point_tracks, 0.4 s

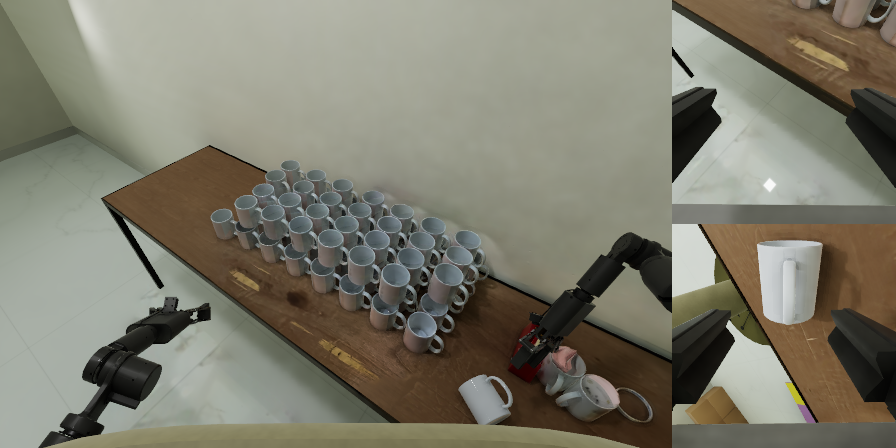R 446 331 759, -45 84 29, 79 23 57, 63. L -399 228 882, 0 -3 100, 100 -1 0, 77. Base. Camera 934, 0 -73 -68
0: (557.0, 325.4, 0.724)
1: (515.9, 363.8, 0.735)
2: (531.6, 363.1, 0.782)
10: (168.5, 321.4, 0.762)
11: (208.8, 306.7, 0.882)
12: (173.6, 307.0, 0.882)
base: (0.000, 0.000, 0.000)

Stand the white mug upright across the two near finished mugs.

0: (557.1, 325.3, 0.724)
1: (515.6, 363.7, 0.735)
2: (531.9, 363.1, 0.783)
base: (0.003, -0.001, 0.005)
